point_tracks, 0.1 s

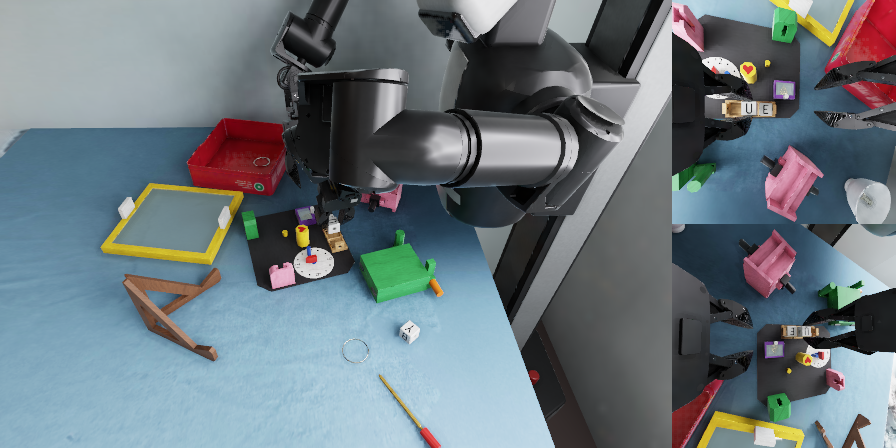R -70 -106 1073, 12 93 34, -95 20 -22, 44. L -8 -1 991, -10 46 88, 95 -21 22, 28. Camera 724, 0 -73 -68
0: (301.8, 135.9, 1.032)
1: (320.7, 180.5, 1.080)
2: (296.7, 185.1, 1.066)
10: (338.4, 197.3, 0.885)
11: (342.4, 221.3, 0.997)
12: (323.2, 225.5, 0.986)

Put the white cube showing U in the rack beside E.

0: (301.9, 135.8, 1.032)
1: (320.7, 180.5, 1.080)
2: (296.6, 185.1, 1.066)
10: (338.4, 201.0, 0.892)
11: (337.0, 225.6, 1.000)
12: (329.0, 227.4, 0.996)
